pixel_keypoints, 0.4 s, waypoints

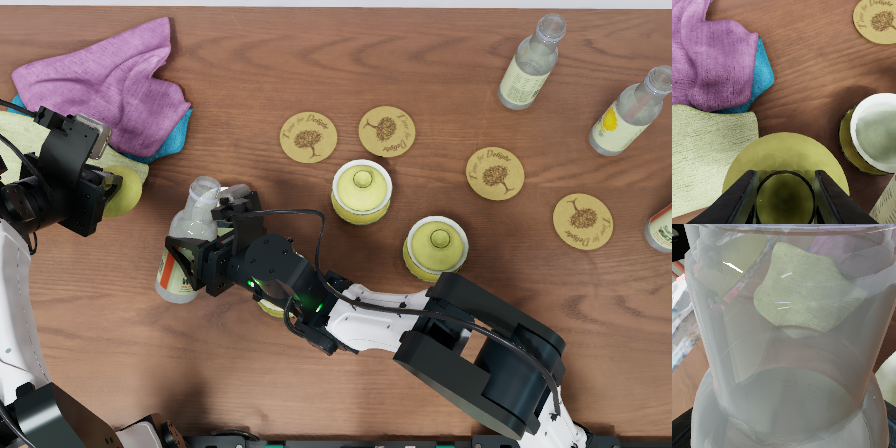R -197 16 836, -84 -38 38, 51 -35 79, 61. L -295 -59 785, 30 -30 91, 89 43 -15, 27. Camera 913, 2 -34 -94

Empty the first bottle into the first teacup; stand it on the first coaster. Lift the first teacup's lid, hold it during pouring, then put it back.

R422576493333533495369506485 L201470499282439500259422498
